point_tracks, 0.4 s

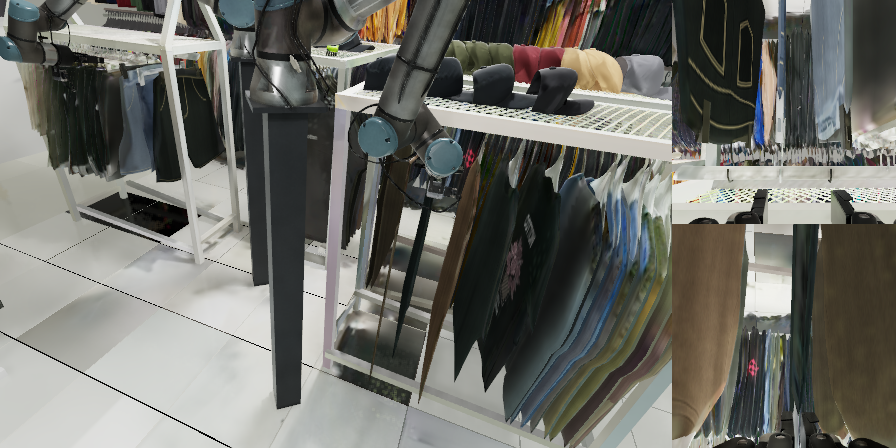R 294 -165 1055, 22 -9 97, -96 -20 20, 8. L -965 -664 1475, 38 -29 88, -91 -26 31, 45. Camera 197, 7 -85 -51
0: (439.9, 163.9, 0.938)
1: (442.7, 167.6, 1.052)
2: (432.7, 166.0, 1.058)
10: (66.2, 56.1, 1.369)
11: (91.1, 58.6, 1.485)
12: (102.6, 60.5, 1.465)

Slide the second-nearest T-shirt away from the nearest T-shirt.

0: (445.3, 165.3, 0.934)
1: (446.8, 168.7, 1.048)
2: (439.5, 167.5, 1.053)
10: (66.2, 56.2, 1.370)
11: (91.1, 58.6, 1.485)
12: (102.6, 60.5, 1.465)
